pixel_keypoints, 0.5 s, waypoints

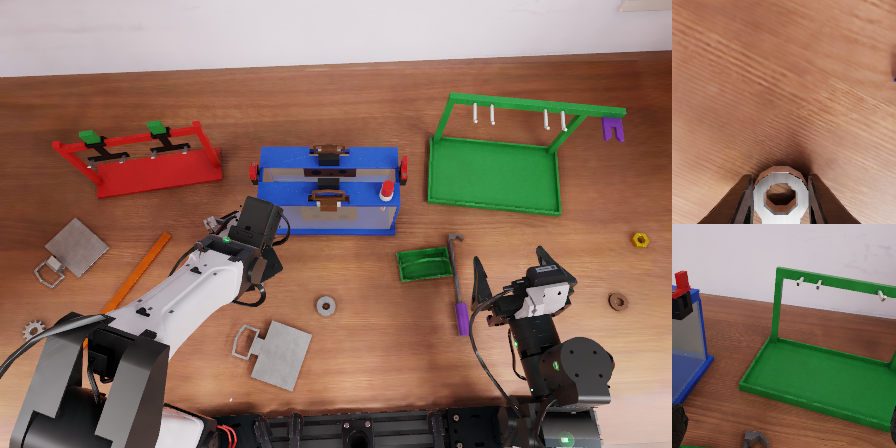R 261 54 652, -13 -88 46, 98 -17 -5, 91. L -159 81 807, -14 11 98, 87 -46 17, 25. Camera 797, 0 -35 -94

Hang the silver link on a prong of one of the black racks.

R699671500 L372562439388537444378544452
